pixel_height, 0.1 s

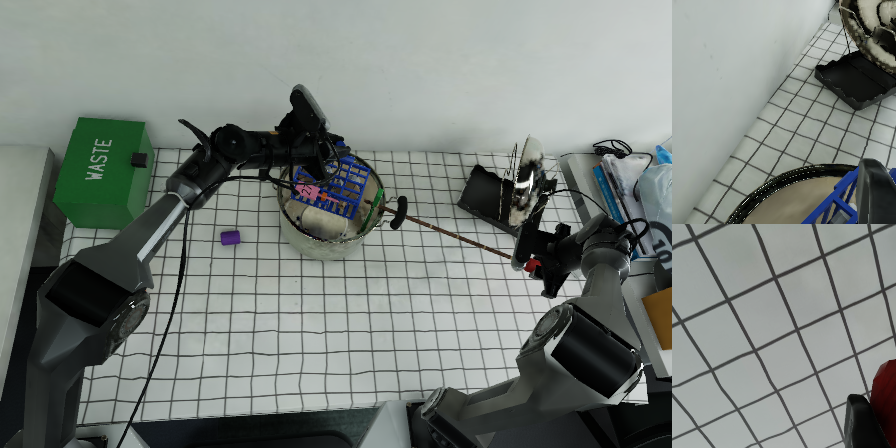R 528 729 316, 13 98 17, 33 -20 92, 30. L 102 596 466, 82 38 42, 46 -3 -89, 18. Camera 864, 14 88 46, 99 -16 0

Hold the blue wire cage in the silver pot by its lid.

R538267135500500500470 L338159234500501501482
